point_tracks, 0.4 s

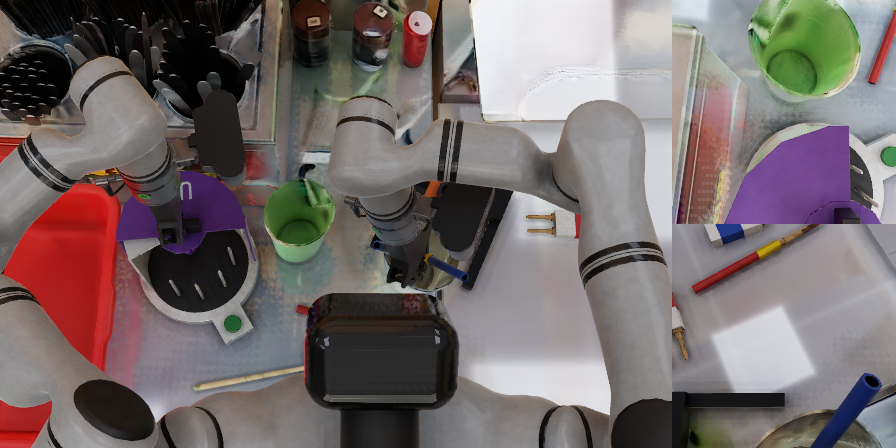R 103 58 1128, 23 42 88, -41 86 -30, 6. L -196 2 1102, 0 33 94, 11 94 -33, 12. Camera 1220, 0 -33 -95
0: (400.9, 230.8, 1.023)
1: (420.9, 261.0, 1.132)
2: (413.0, 278.9, 1.124)
10: (159.6, 189.8, 0.989)
11: (178.0, 237.9, 1.096)
12: (176.8, 213.7, 1.107)

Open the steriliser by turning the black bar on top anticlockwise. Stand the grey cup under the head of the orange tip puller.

0: (404.6, 222.3, 1.029)
1: (423.3, 254.8, 1.138)
2: (417.2, 268.5, 1.132)
10: (161.0, 189.9, 0.989)
11: (181.3, 231.9, 1.099)
12: (175.6, 218.0, 1.105)
